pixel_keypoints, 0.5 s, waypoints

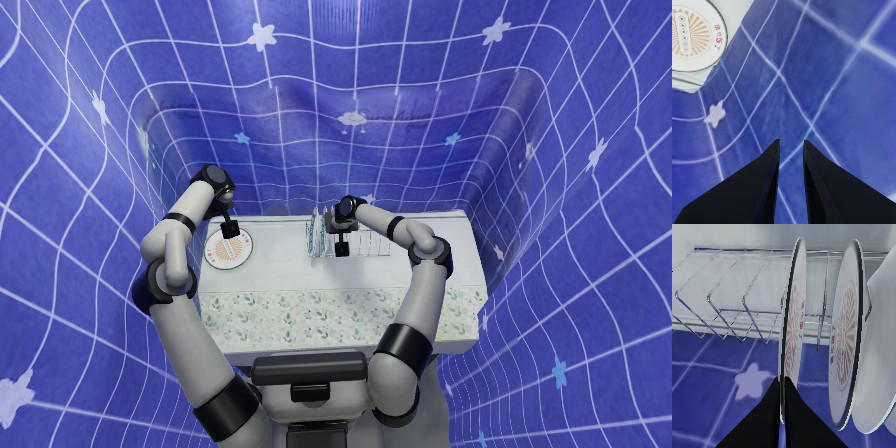R 34 7 1266, 20 19 96, -98 7 19, 3. L -373 -22 1063, -62 43 66, -59 30 -75, 16. Camera 1270, 0 -52 -85

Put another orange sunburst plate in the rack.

R503492502512502503508503502 L384457500359492497372484503
